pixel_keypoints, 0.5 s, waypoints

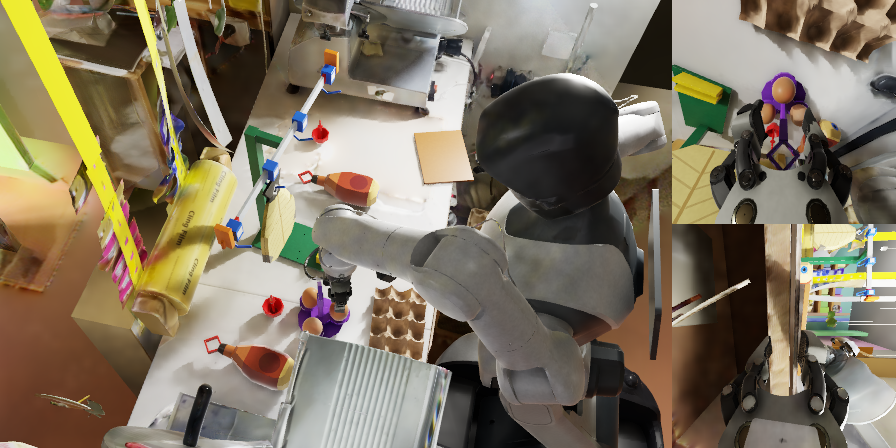R 391 -161 1735, -94 29 -17, -1 -54 -84, 38. L 5 158 1368, 0 55 84, 13 83 -54, 51. Camera 1335, 1 -55 -84

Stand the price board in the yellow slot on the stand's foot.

R682387486641413482645395486 L503568500505633499500585501
